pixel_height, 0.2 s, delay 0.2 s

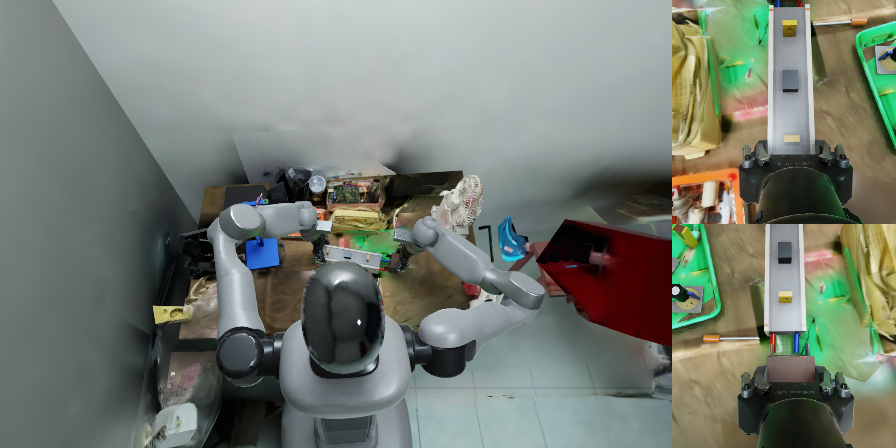R 198 1460 647, -27 96 6, 20 0 98, 65. L -69 1477 694, 25 97 -5, -20 0 -98, 65. Camera 1502, -2 87 49, 100 2 0

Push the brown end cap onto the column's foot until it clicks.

R395266036499500498459 L328255025499500499459
